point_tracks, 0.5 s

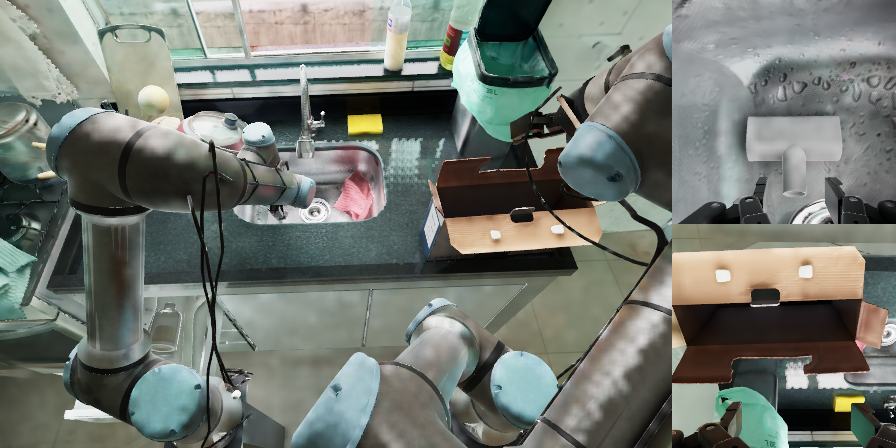R 353 -148 669, 0 6 100, -100 3 0, 88. L -166 -44 1212, 9 57 81, 1 -82 57, 50. Camera 917, -2 -53 -85
0: (585.6, 114.6, 0.550)
1: (571.9, 136.9, 0.670)
2: (509.7, 139.0, 0.669)
10: (274.1, 184.7, 1.114)
11: (283.7, 201.2, 1.232)
12: (281.7, 219.0, 1.192)

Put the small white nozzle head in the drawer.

0: (585.6, 114.5, 0.550)
1: (571.9, 136.9, 0.670)
2: (509.7, 139.0, 0.669)
10: (276.6, 192.4, 1.141)
11: (285.7, 207.8, 1.259)
12: (283.8, 225.5, 1.218)
